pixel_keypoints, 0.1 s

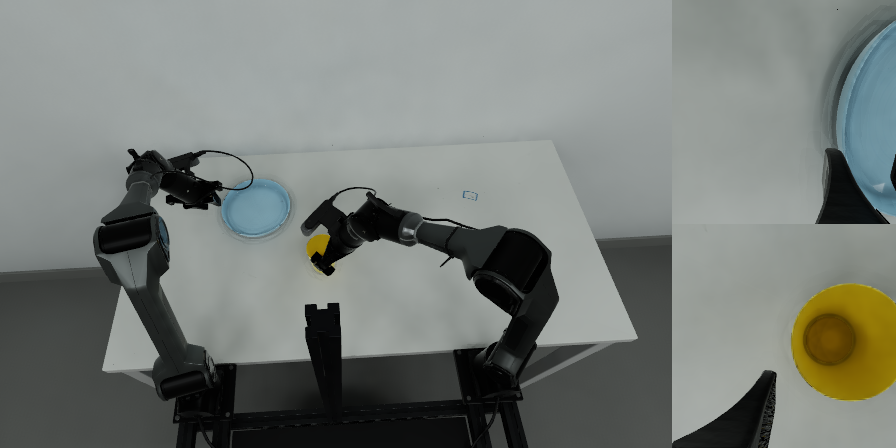R -7 55 940, -30 28 91, 61 -68 41, 100. L -320 -55 1057, 30 28 91, 94 -23 -24, 31. Camera 940, -1 -52 -85

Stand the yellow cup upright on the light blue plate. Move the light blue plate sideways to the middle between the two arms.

R507525543476570539507516537 L356452534391473532377479530
